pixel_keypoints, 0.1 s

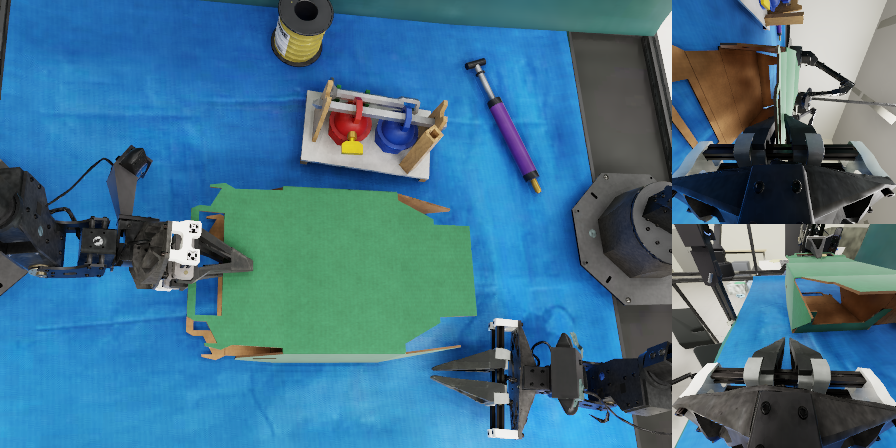R 142 196 875, -100 -7 3, 8 -95 31, 3. L -114 46 778, 91 9 40, 41 -28 -87, 2. Camera 892, 21 -29 -93

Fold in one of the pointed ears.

R690734486597734483598712482 L297547501404556505400561500
